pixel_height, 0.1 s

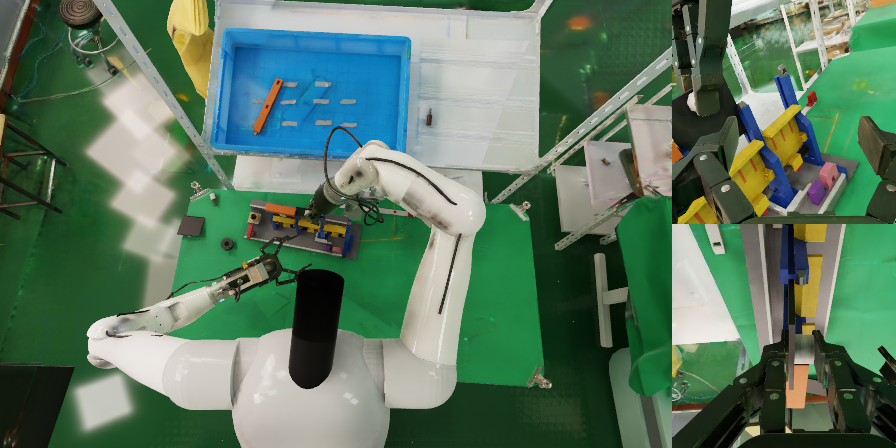R -72 1128 389, -34 94 7, -19 0 -98, 18. L -83 1149 283, 89 5 46, 43 27 -86, 88. Camera 1347, 1 95 30, 100 -1 0

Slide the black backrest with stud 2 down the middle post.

R309214214500500500482 L305250198500500500501
